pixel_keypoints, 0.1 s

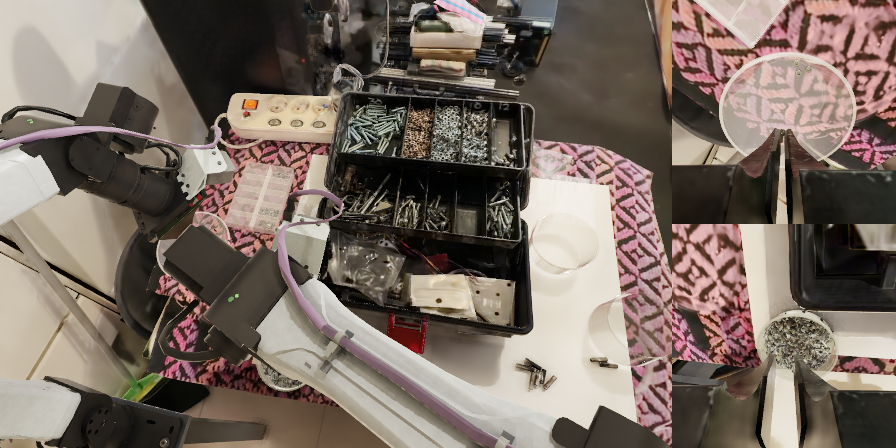R -72 134 547, 2 10 99, 97 24 -5, 15. L -237 11 635, 39 29 87, 49 74 -46, 4. Camera 646, -11 -46 -88

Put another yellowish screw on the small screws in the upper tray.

R418693499424663499452677498 L286473497353517500349504496
